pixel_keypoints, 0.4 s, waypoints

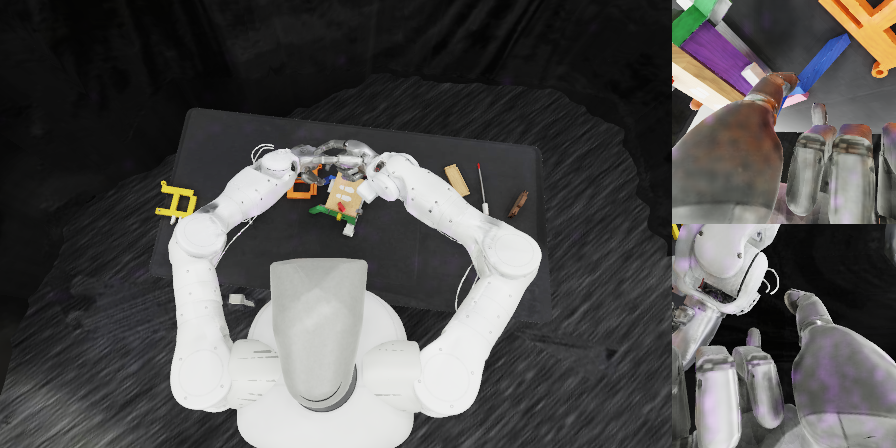R -47 -170 1083, -99 15 8, 0 46 -89, 46, tips -50 -69 201, -47 -125 201, -24 -78 98, -3 -82 92, 18 -87 80. L -36 -155 1313, 34 34 88, 25 -93 27, 31, tips -46 73 197, -45 112 197, -25 75 101, -5 78 96, 15 80 86. Camera 1288, -1 -30 -96

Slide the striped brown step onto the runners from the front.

R548385518502370493504373495t500500500i500501500r500500500 L474399500491414501487440499t500500500i500499500l500500500
